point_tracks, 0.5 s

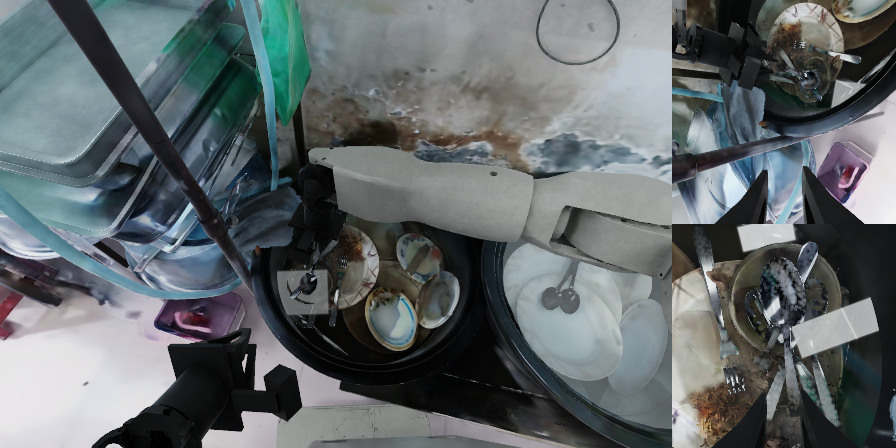R -43 50 734, -8 66 75, -95 -28 15, 20. L -119 155 437, 22 -23 95, 14 97 20, 21. Base. Head -3 60. Camera 1511, 0 -49 -87
0: (318.7, 209.3, 0.643)
1: (325.4, 249.4, 0.731)
2: (308.2, 244.0, 0.737)
10: (186.0, 411.5, 0.324)
11: (248.4, 355.6, 0.442)
12: (242.4, 327.6, 0.433)
base: (0.000, 0.000, 0.000)
head: (-0.051, 1.049)

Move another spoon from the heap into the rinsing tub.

0: (317.2, 216.7, 0.666)
1: (324.2, 254.7, 0.753)
2: (307.7, 249.3, 0.760)
10: (186.0, 411.4, 0.324)
11: (248.4, 355.8, 0.442)
12: (242.3, 327.4, 0.433)
